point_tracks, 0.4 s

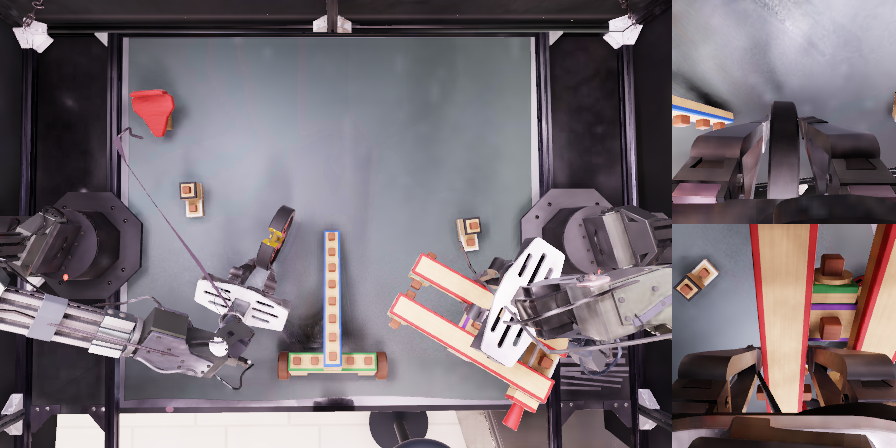R 189 97 582, -17 13 98, -51 84 -20, 31. L -130 79 754, 15 -44 89, -94 -34 -1, 23. Camera 846, 1 -4 -100
0: (527.1, 298.5, 0.465)
1: (482.0, 279.0, 0.588)
2: (465.5, 311.2, 0.577)
10: (238.8, 310.0, 0.647)
11: (251.2, 264.3, 0.753)
12: (273.9, 272.4, 0.754)

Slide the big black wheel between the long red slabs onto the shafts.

0: (511.5, 267.1, 0.466)
1: (468.5, 274.1, 0.584)
2: (461.0, 285.7, 0.579)
10: (261.9, 282.8, 0.648)
11: (280.2, 243.5, 0.754)
12: (290.6, 248.0, 0.754)
